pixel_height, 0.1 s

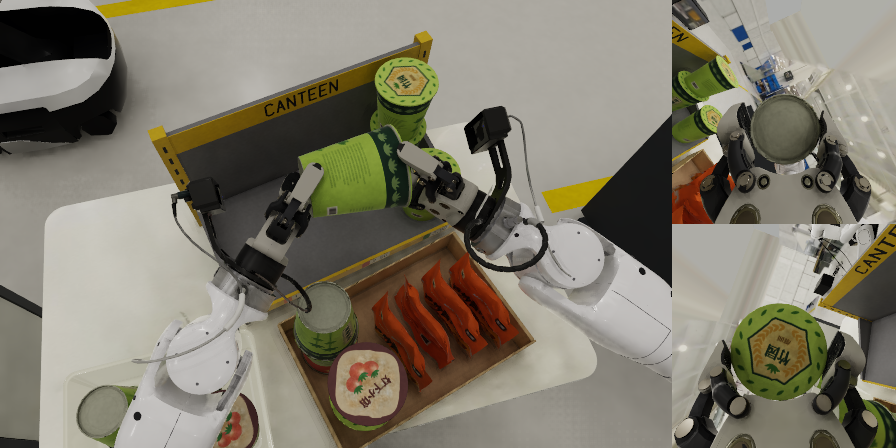R 64 496 343, -86 -24 45, -9 94 33, 116. L -29 493 320, 50 -30 81, 11 -91 -40, 83. Camera 897, 0 89 46, 100 0 0

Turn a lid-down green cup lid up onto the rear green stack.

R387161401500500500459 L313176404500500500465
